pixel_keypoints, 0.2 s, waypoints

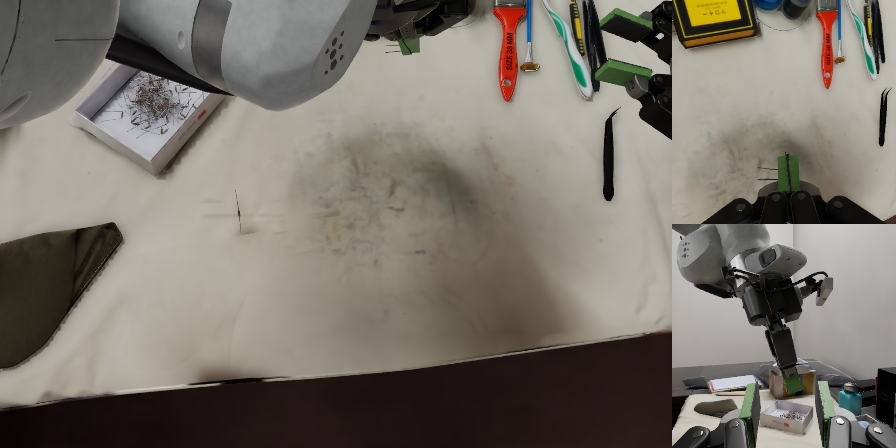R 239 -152 719, -94 -27 -22, 18 -91 37, 44. L 67 -172 773, 27 11 96, 96 -2 -27, 0. Camera 841, 2 -39 -92

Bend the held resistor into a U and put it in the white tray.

R881301496781289496784189500 L497157513538234512521237510
